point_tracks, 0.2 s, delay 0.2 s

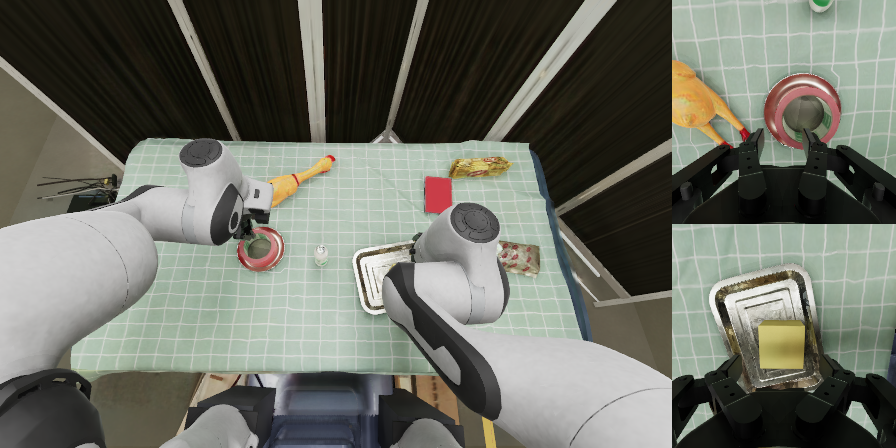R 193 117 728, -1 37 93, -4 93 -37, 85. L -224 3 794, 0 38 93, -6 93 -37, 44. Camera 853, 1 -37 -93
0: (429.9, 259.0, 0.616)
1: (413.6, 251.0, 0.747)
2: (415.9, 293.2, 0.709)
10: (238.7, 205.9, 0.682)
11: (250.1, 236.5, 0.782)
12: (254.1, 214.3, 0.806)

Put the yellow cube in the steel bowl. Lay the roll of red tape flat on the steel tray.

0: (425.0, 261.4, 0.630)
1: (410.0, 253.2, 0.761)
2: (411.5, 294.7, 0.722)
10: (243.1, 206.8, 0.701)
11: (253.7, 236.6, 0.800)
12: (257.2, 214.8, 0.824)
